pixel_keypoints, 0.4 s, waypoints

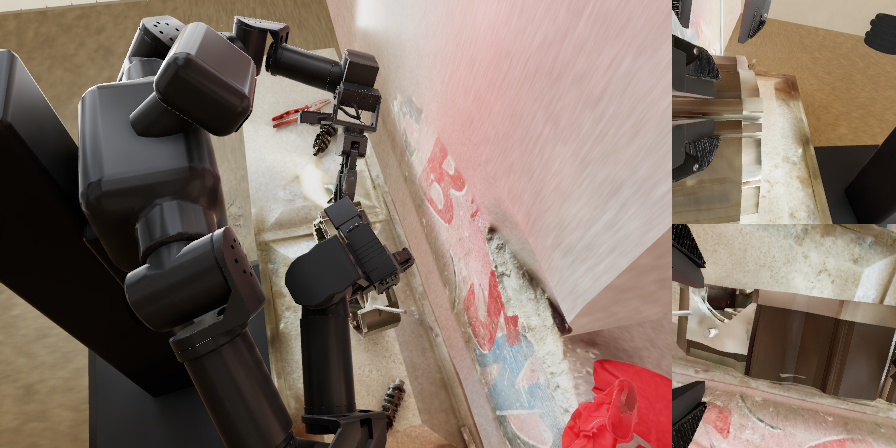R 81 124 922, 9 31 95, 86 -50 8, 82. L 15 -40 1015, -14 99 4, -21 -7 97, 21. Camera 1048, 0 -57 -82

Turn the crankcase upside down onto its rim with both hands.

R557570498525600495567575503 L514396504505474494507474515
